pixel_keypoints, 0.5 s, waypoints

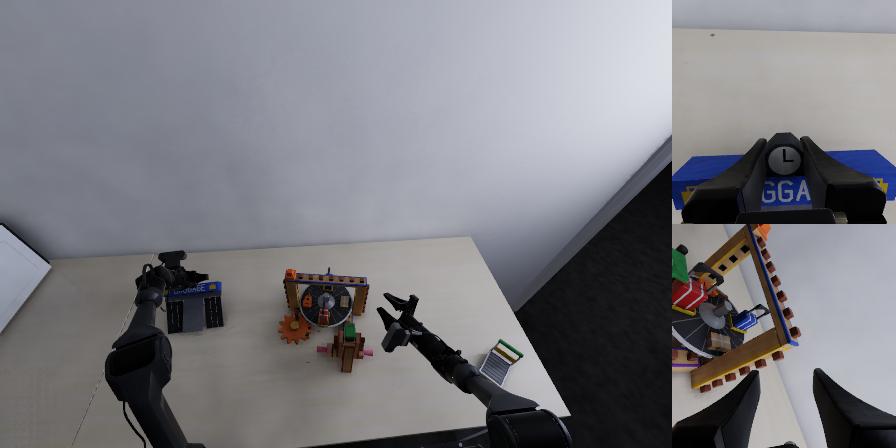R 143 236 833, -58 -46 67, 33 -89 -32, 45. L -499 193 975, -6 20 98, 99 -11 8, 30. Camera 971, 2 -69 -72

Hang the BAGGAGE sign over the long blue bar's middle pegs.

R579663500543634502554604498 L386542485407525482397524489
